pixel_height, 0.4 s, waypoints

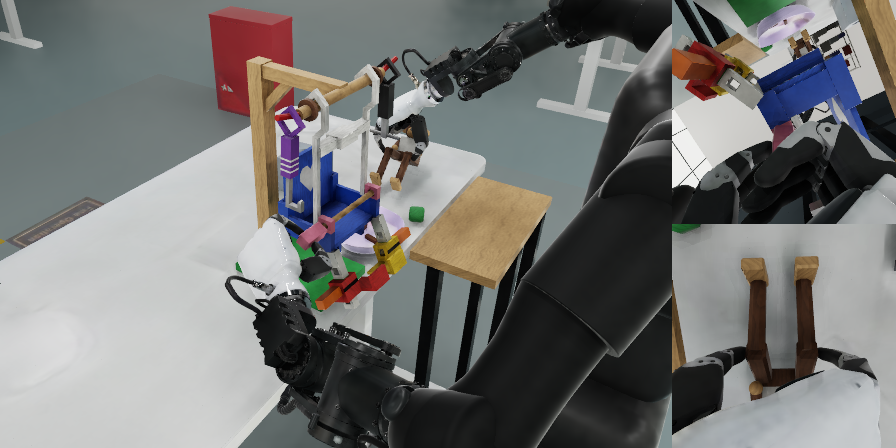R 140 610 1211, 1 100 0, -87 1 49, 61, tips -3 88 204, -5 172 213, -16 119 142, -33 121 143, -50 129 144. L -34 509 737, 52 13 84, -72 -45 52, 19, tips 40 112 198, 44 155 201, 41 120 137, 59 123 134, 77 131 132. Camera 686, 1 55 84, 100 -1 0

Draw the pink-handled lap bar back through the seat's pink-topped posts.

R400141103501500500453i500500500r500500500 L297246176500499500481t500500500i500500500
